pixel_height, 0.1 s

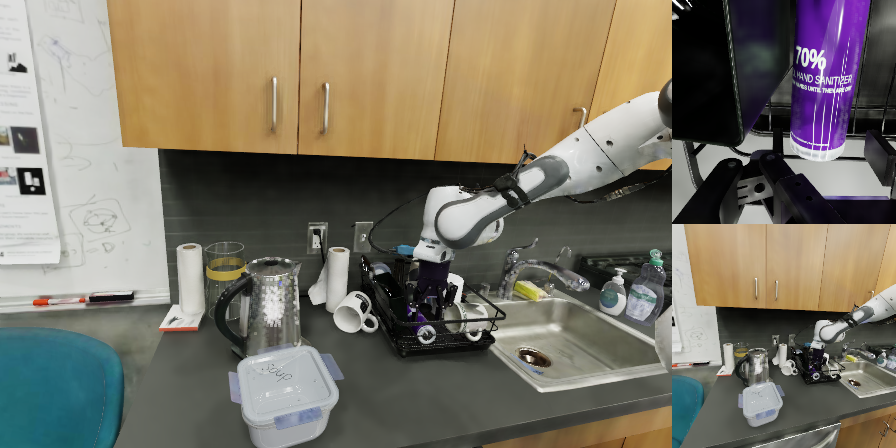R 258 440 752, -5 99 -11, 98 7 18, 60. Camera 670, 1 26 97, 100 -6 0

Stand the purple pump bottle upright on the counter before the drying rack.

R425322218501502500499
